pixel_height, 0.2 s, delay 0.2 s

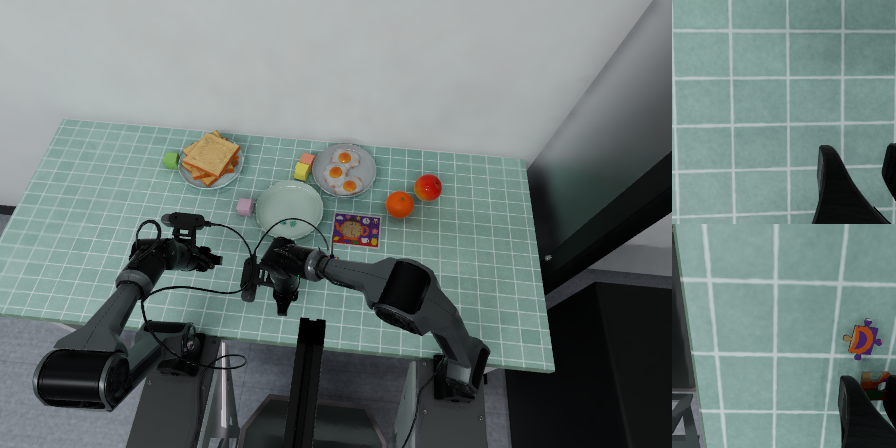R -97 941 309, -1 100 1, 7 -1 100, 19. L -304 896 376, 3 94 34, 99 0 -10, 29. Camera 979, 2 89 46, 100 -2 0

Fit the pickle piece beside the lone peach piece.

R299284045499559500498 L200258082500500500501
